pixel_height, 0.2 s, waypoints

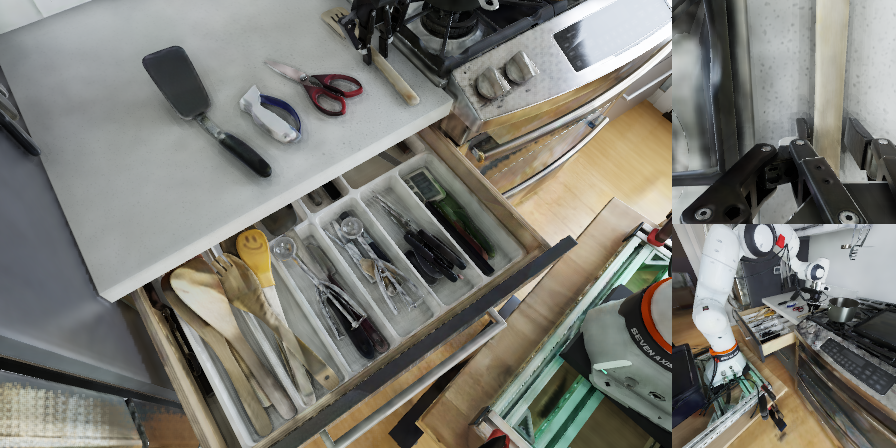R 74 577 653, 9 98 -15, -85 0 -53, 34. Camera 591, 0 89 45, 100 0 0

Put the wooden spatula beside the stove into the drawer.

R376051021499500499466
